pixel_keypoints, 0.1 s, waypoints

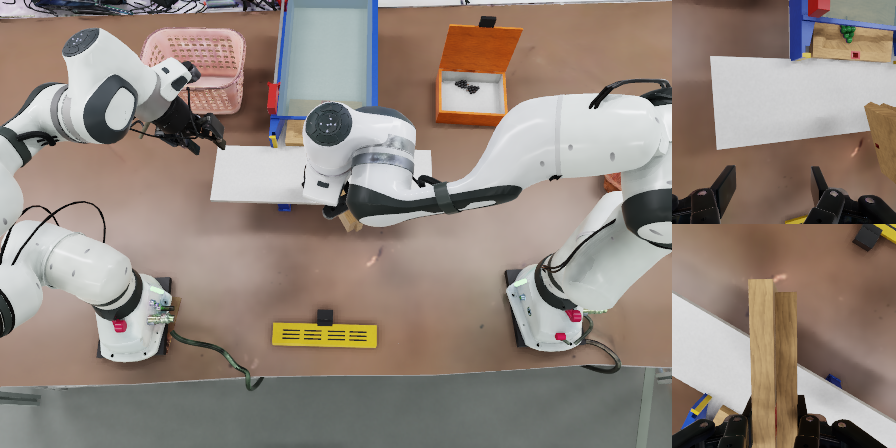R -3 -88 1064, 3 16 99, -87 49 -6, 33. L -279 -170 1082, 36 36 86, 93 -10 -35, 66. Camera 1267, -1 -38 -93

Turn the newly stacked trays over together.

R476434506496434499491444506 L340341500392381499358390501
